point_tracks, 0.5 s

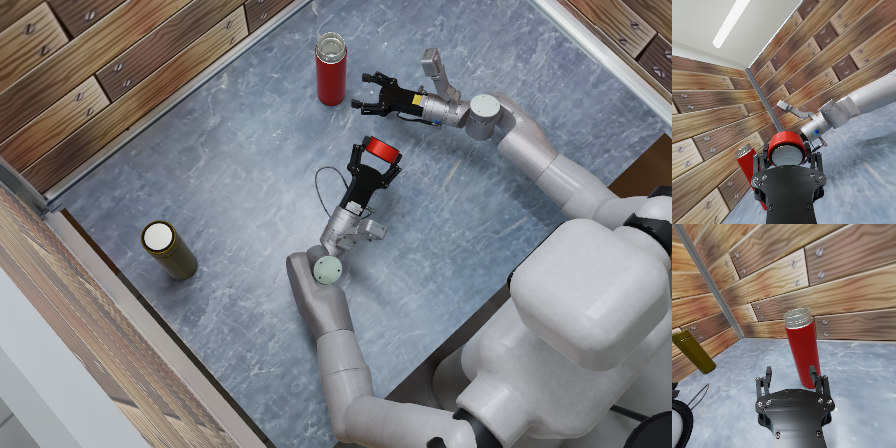R 58 -280 1520, -95 -26 18, 31 -81 50, 69. L 90 -144 1431, 46 -88 -9, 84 40 37, 68. Camera 1508, 0 -29 -96
0: (418.7, 104.2, 1.499)
1: (357.3, 106.6, 1.498)
2: (369.6, 76.5, 1.543)
10: (353.2, 205.0, 1.442)
11: (398.9, 161.0, 1.447)
12: (363.0, 141.8, 1.415)

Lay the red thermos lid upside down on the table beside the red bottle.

0: (455.7, 108.0, 1.460)
1: (401.1, 124.5, 1.419)
2: (393.6, 107.0, 1.495)
10: (353.2, 205.0, 1.442)
11: (390.8, 156.7, 1.440)
12: (371.4, 146.3, 1.422)
